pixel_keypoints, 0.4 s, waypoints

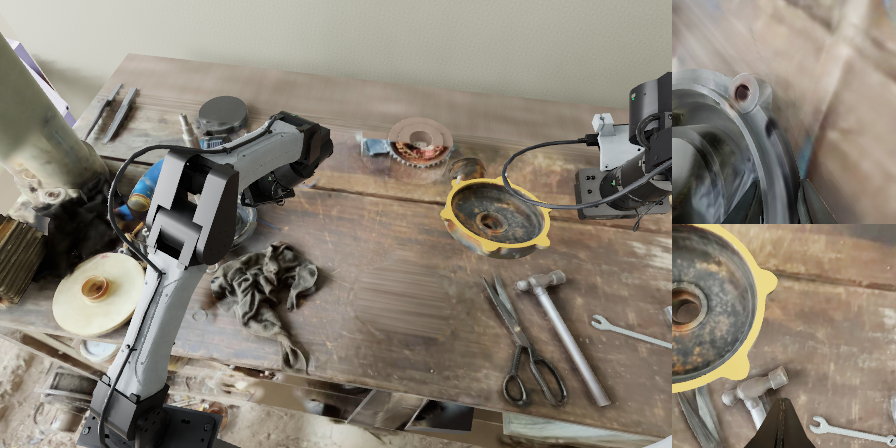R 394 -29 611, 19 18 97, 98 -3 -19, 0. L -183 -52 845, -64 29 71, 69 -19 70, 19. Camera 709, 0 -55 -84

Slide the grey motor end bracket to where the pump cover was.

R798440500749472500764471500 L453429481427450483419450500
